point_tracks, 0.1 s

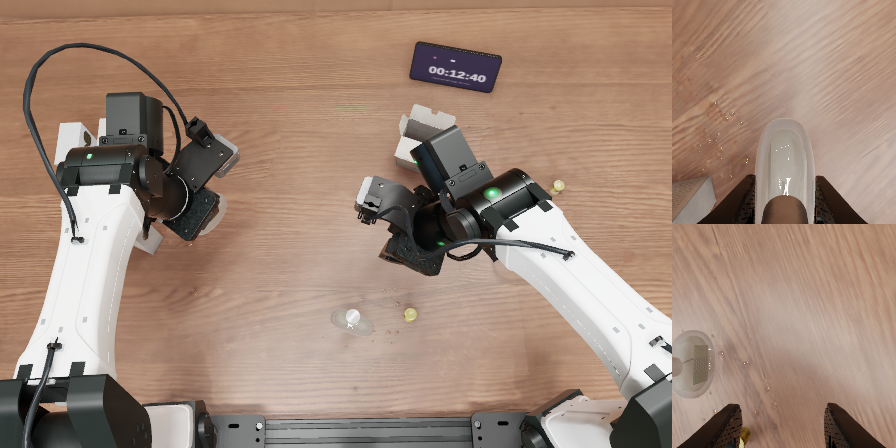R 77 27 794, -45 22 87, 34 -85 39, 40. L -186 -24 799, 22 9 97, 79 56 -23, 28. Camera 905, -1 -32 -95
0: (444.3, 224.1, 0.691)
1: (384.9, 262.1, 0.783)
2: (397.7, 224.9, 0.806)
10: (158.7, 195.4, 0.683)
11: (216.3, 216.7, 0.794)
12: (191.0, 197.8, 0.805)

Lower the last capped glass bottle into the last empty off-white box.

0: (443.6, 251.2, 0.679)
1: (383.6, 285.1, 0.774)
2: (400.4, 240.7, 0.797)
10: (149.3, 187.7, 0.652)
11: (207.3, 201.4, 0.766)
12: (180.9, 186.3, 0.773)
